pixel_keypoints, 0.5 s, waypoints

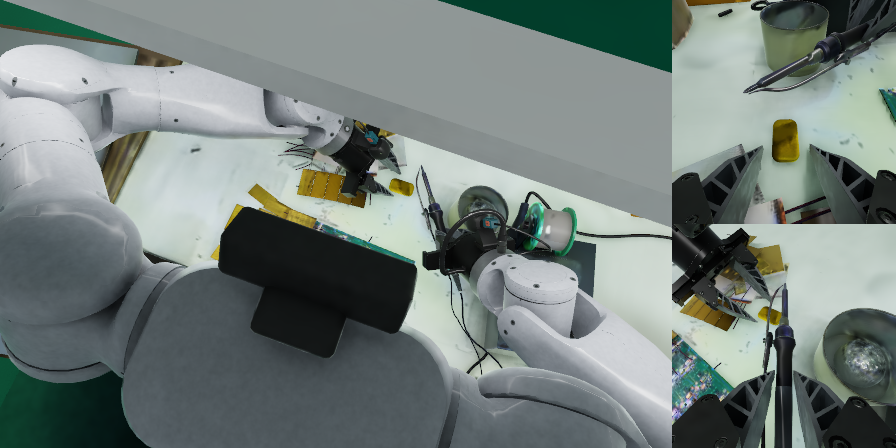R 176 14 791, -23 -34 91, 97 -15 19, 17. L 99 -75 875, 66 42 62, -34 91 -25, 43. Camera 834, 0 -26 -96

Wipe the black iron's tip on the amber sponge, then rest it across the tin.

R636539491605487494618486487 L510383489547460489558410490
